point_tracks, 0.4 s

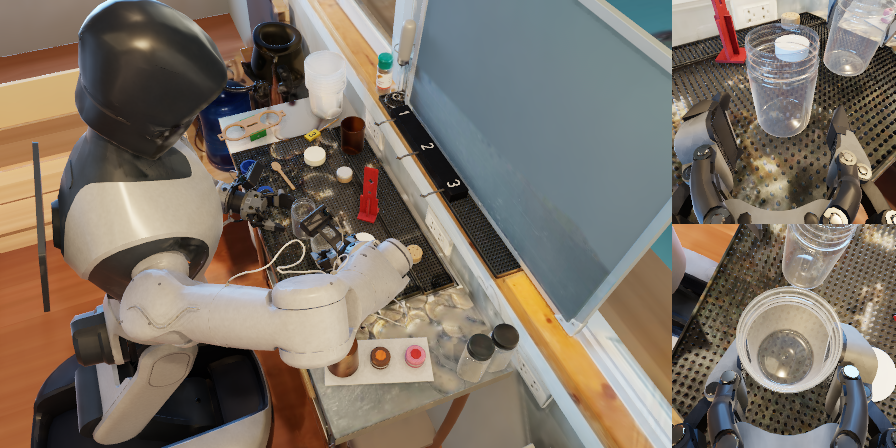R -26 54 1231, -49 -12 87, 73 -60 33, 62. L -120 -21 1319, 97 24 -8, -24 76 -60, 75. Camera 1082, 0 -62 -78
0: (351.2, 256.1, 1.128)
1: (311.5, 258.2, 1.218)
2: (337.7, 236.3, 1.245)
10: (241.7, 203.9, 1.329)
11: (281.9, 230.1, 1.291)
12: (293.1, 201.5, 1.348)

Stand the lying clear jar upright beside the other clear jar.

0: (347.6, 259.3, 1.131)
1: (313.6, 250.7, 1.224)
2: (328.0, 241.5, 1.239)
10: (241.7, 203.9, 1.329)
11: (281.8, 230.3, 1.291)
12: (293.2, 201.4, 1.348)
